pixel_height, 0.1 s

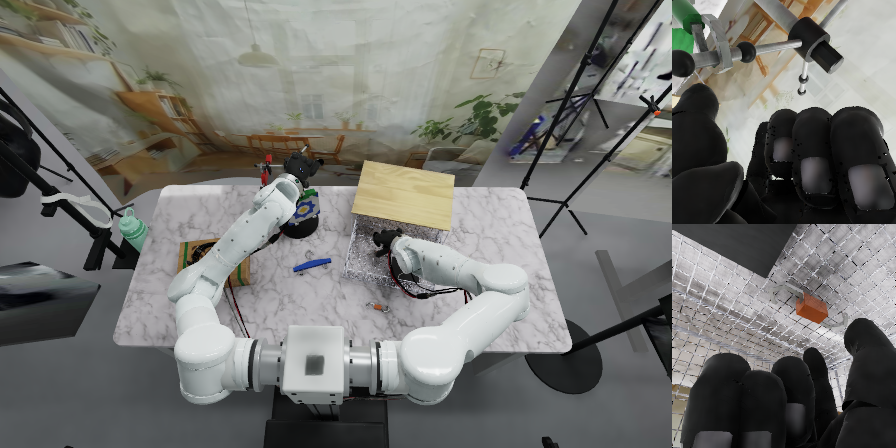R 150 1207 627, -55 83 -9, -9 -16 -98, 29, tips 0 -125 193, 17 -152 190, 11 -119 113, 15 -111 103, 21 -115 96. L -105 915 754, 2 90 43, 25 -42 87, 48, tips -40 127 203, -31 178 203, -11 118 119, -7 115 105, 2 117 92. Camera 1289, -1 85 52, 100 1 0

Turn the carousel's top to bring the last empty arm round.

R379250082500500500499t499501500i500500500m500500500l500500500 L302177364499499501502t500500500m500500500
